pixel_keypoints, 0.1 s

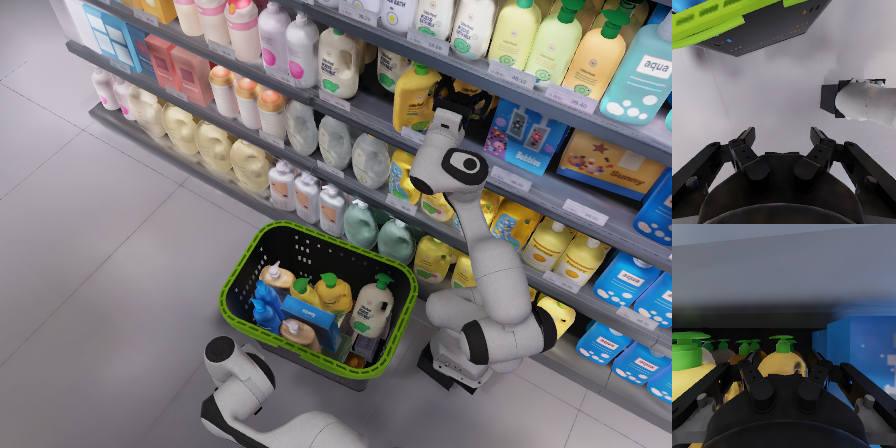R 347 -373 1458, 43 -86 27, 89 37 -25, 74. L -253 473 1541, 3 59 81, 74 54 -41, 85. Camera 1991, 0 -55 -83

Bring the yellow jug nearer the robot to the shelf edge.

R619335503620270501652285503 L400736500422781499394740501
